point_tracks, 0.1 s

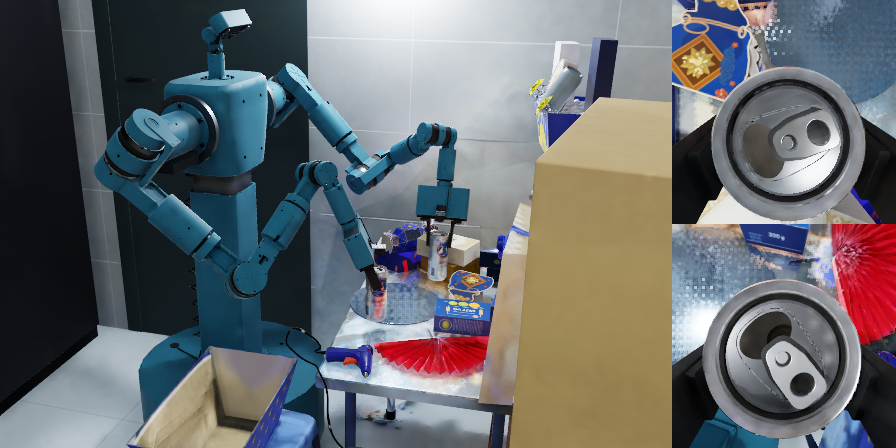R 97 136 1756, 41 85 32, 1 35 -94, 52. L 287 51 1988, -10 99 -3, -97 -9 24, 52. Camera 863, 0 -94 -34
0: (356.1, 237.9, 1.717)
1: (374.6, 273.2, 1.790)
2: (376.4, 285.6, 1.722)
10: (443.1, 199.6, 1.992)
11: (426.0, 241.2, 1.997)
12: (452.0, 243.6, 1.980)

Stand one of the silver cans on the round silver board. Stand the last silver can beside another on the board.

0: (371.1, 232.6, 1.749)
1: (387.5, 267.4, 1.823)
2: (391.7, 278.8, 1.757)
10: (443.1, 199.6, 1.992)
11: (426.6, 241.2, 1.997)
12: (451.5, 243.6, 1.980)
